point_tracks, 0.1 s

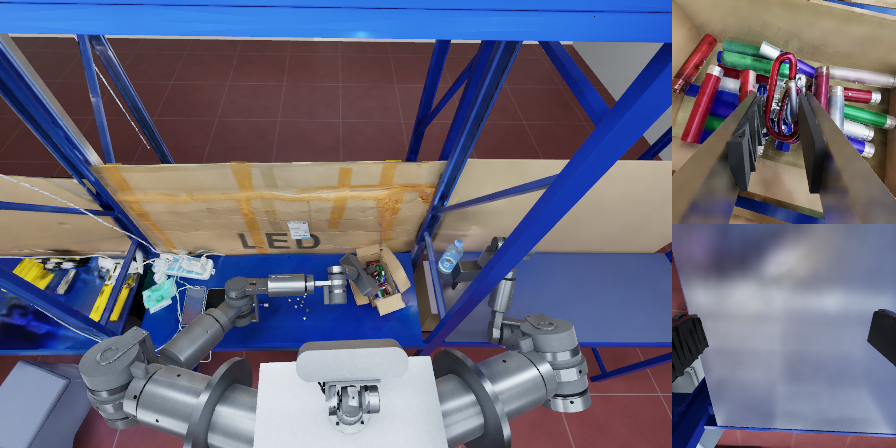R 517 244 1331, -3 59 81, 100 -4 6, 96. L 150 219 1359, 50 22 84, 51 71 -49, 19. Camera 1299, 1 -57 -82
0: (477.4, 271.3, 1.234)
1: (452.1, 286.3, 1.328)
2: (480.5, 284.8, 1.335)
10: (360.0, 275.2, 1.258)
11: (375.8, 281.9, 1.349)
12: (370.3, 274.3, 1.369)

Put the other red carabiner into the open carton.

10: (359.9, 276.1, 1.263)
11: (375.3, 282.4, 1.355)
12: (370.4, 275.4, 1.373)
